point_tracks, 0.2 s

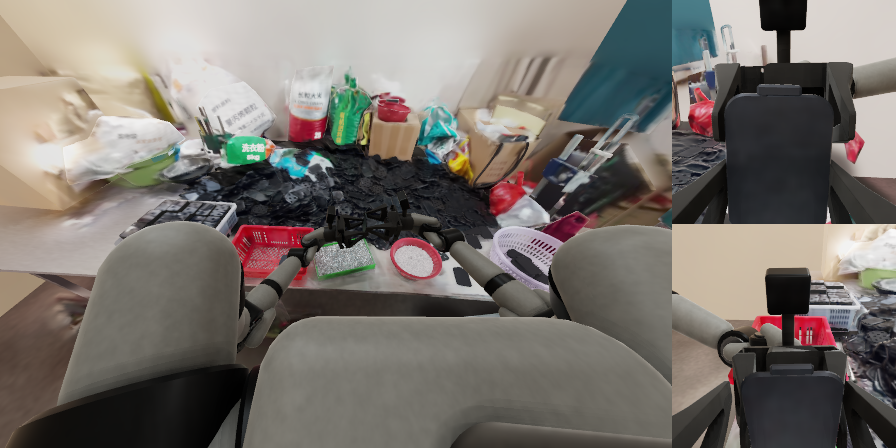R 103 -7 604, -100 -1 0, 1 -71 70, 64. L 94 12 628, 96 -19 -20, 0 72 -69, 54. Base. Camera 677, 0 -70 -72
0: (405.5, 222.1, 0.603)
1: (369.7, 231.4, 0.574)
2: (366.7, 213.0, 0.633)
10: (329.7, 234.0, 0.652)
11: (365.2, 236.1, 0.602)
12: (362.9, 219.8, 0.654)
base: (0.000, 0.000, 0.000)

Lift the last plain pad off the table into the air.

0: (408.9, 221.7, 0.602)
1: (373.3, 232.1, 0.570)
2: (369.8, 211.9, 0.635)
10: (329.0, 234.3, 0.651)
11: (364.3, 235.5, 0.605)
12: (362.6, 221.4, 0.649)
base: (0.000, 0.000, 0.001)
